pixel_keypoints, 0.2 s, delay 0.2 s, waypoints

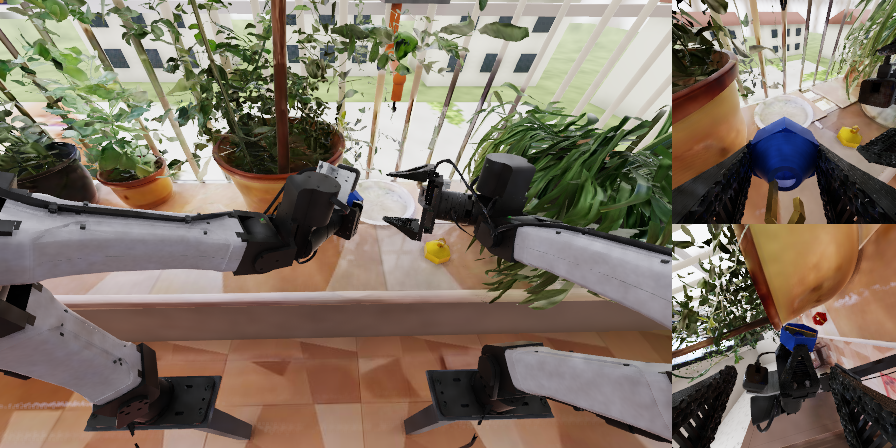R 112 -53 495, -93 -18 32, -3 90 43, 93. L 24 -47 526, 43 -39 81, 89 36 -30, 56. Camera 568, 1 -70 -72

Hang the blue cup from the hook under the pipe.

R611464497550405478543490493 L480490459516450462501446442
